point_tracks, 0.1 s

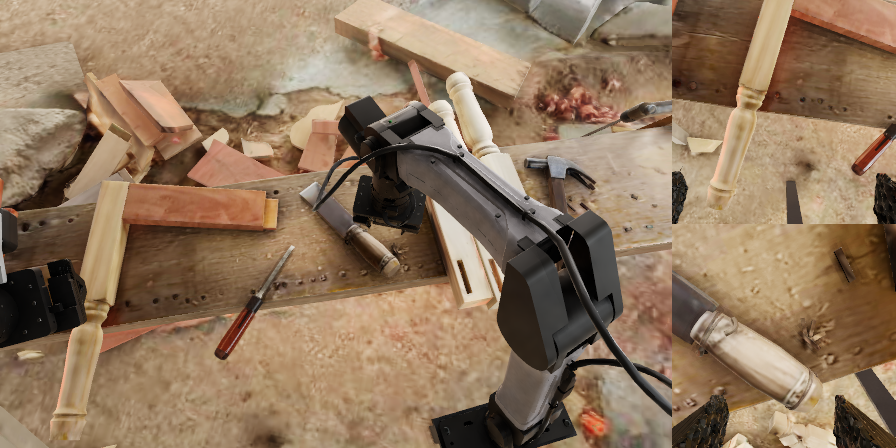R 83 0 768, 4 41 91, 97 19 -12, 55. L -331 83 514, -13 -2 99, 96 -25 12, 94. Camera 799, 0 -42 -91
0: (391.8, 189.1, 0.659)
1: (364.3, 219.9, 0.773)
2: (409.1, 228.4, 0.763)
10: (-37.8, 324.4, 0.395)
11: (88.1, 285.5, 0.521)
12: (-19.4, 312.9, 0.508)

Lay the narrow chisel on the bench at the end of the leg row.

0: (340.6, 217.3, 0.634)
1: (322.4, 235.1, 0.754)
2: (366.4, 250.4, 0.742)
10: (-37.8, 324.4, 0.395)
11: (88.1, 285.5, 0.521)
12: (-19.3, 312.9, 0.508)
